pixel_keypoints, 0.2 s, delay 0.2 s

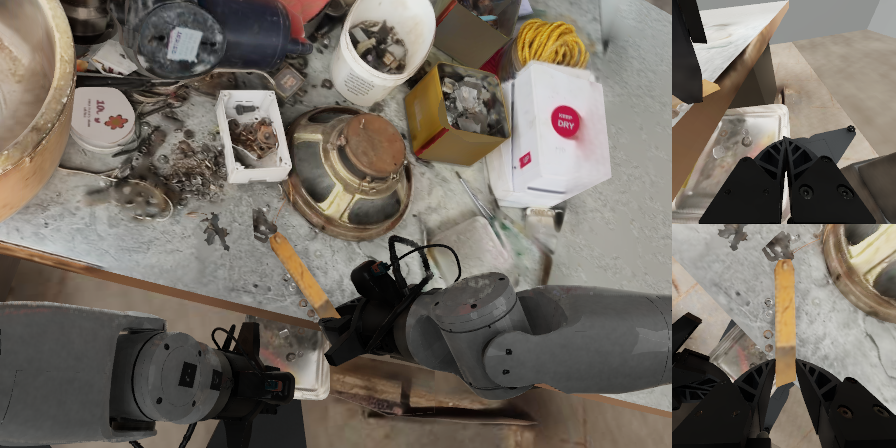R 2 127 756, -57 6 82, 71 -47 53, 23. L -68 218 754, 44 31 84, -5 95 -32, 2. Camera 692, 41 -34 -84

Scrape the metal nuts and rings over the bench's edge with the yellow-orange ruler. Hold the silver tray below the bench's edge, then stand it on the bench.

R570649507499656507507639491 L388745496443764498444743496
